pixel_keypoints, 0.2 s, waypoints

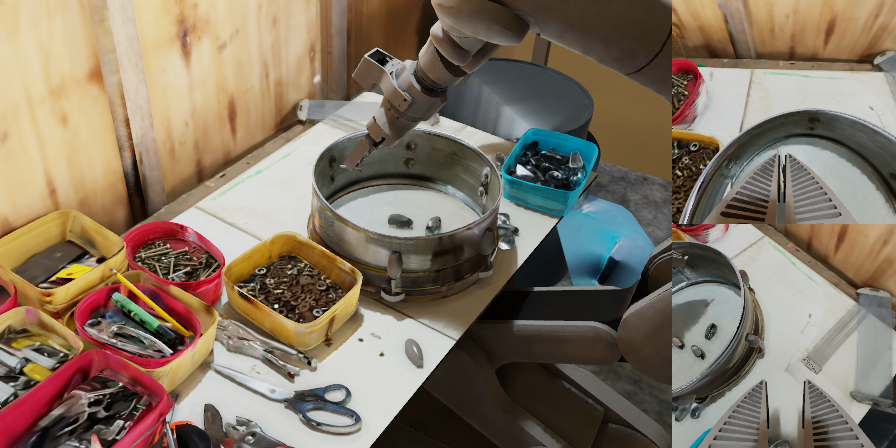R 239 -299 1471, -40 76 51, -15 -60 78, 41. L 30 -108 1300, -45 47 76, 57 -50 65, 5. Camera 881, 0 -79 -61

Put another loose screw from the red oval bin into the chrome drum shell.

R651192500625286499616263502 L558365520526417518520423521
